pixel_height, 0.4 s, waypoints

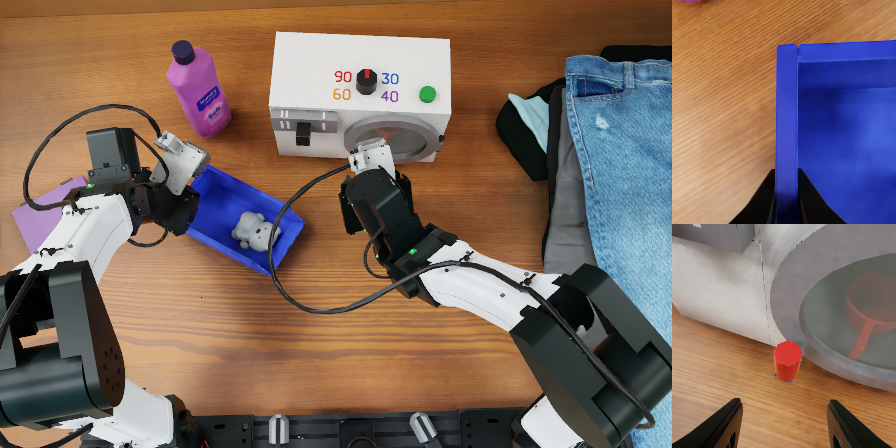R 41 804 352, -21 58 78, 96 -1 27, 41. L -237 851 337, 25 87 41, 86 -1 -50, 8. Camera 894, 0 95 33, 100 0 0

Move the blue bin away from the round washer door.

R361174087500500500499 L189198042500500500518
